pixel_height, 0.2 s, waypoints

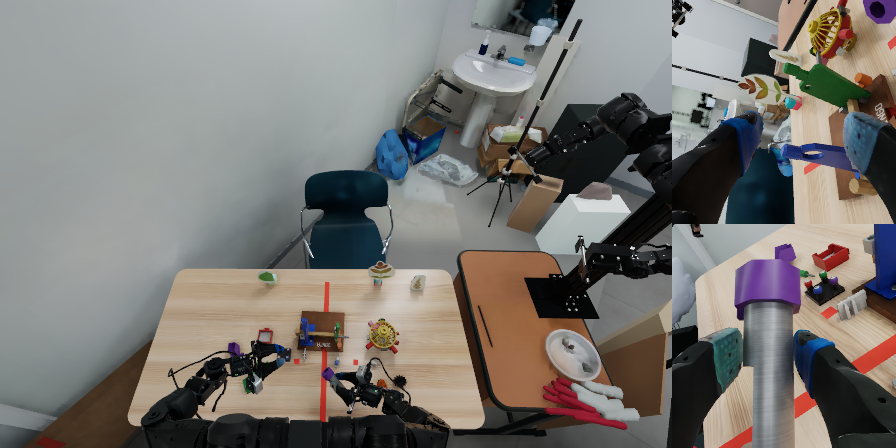R -15 1159 270, -93 8 35, 36 40 85, 27. L -174 1061 321, 94 15 29, -2 91 -41, 47. Camera 1273, -1 78 62, 100 1 0

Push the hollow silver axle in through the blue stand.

R323373181464537532473 L294353222549542521499
